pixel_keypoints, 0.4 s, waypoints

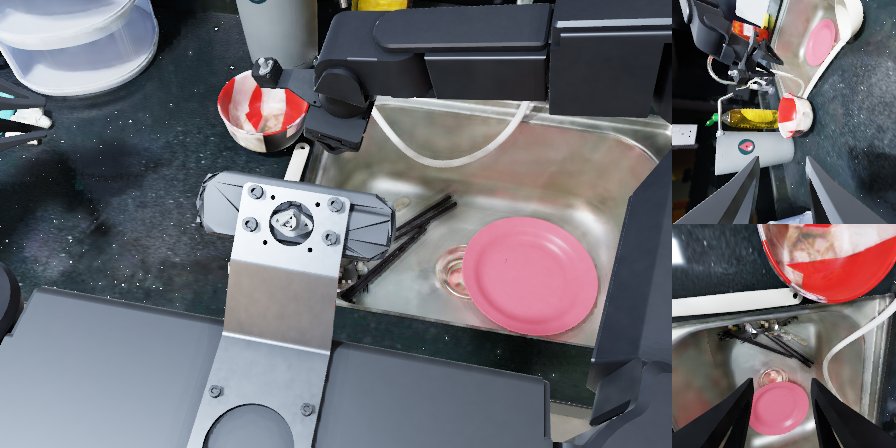R 3 -116 733, -7 30 95, 29 -91 31, 44. L -325 -115 623, 91 0 41, -27 75 61, 35. Camera 660, 0 -54 -84

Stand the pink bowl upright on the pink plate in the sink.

R448240527430362511433292518 L104328500201376502199304498
